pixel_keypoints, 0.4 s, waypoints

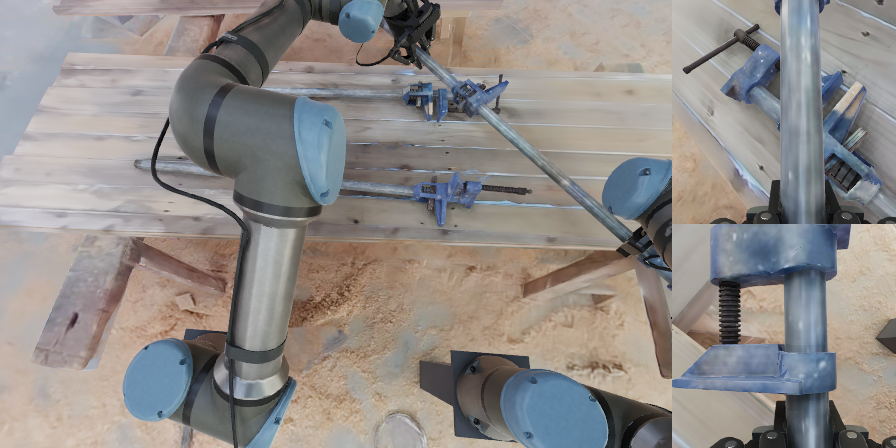R 585 44 634, 15 51 85, -81 55 -19, 26. L 224 -426 828, 53 31 79, -72 66 22, 26. Camera 758, -4 -36 -93

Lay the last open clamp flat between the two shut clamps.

R788402566758454554754463559 L499214503521266504525255513
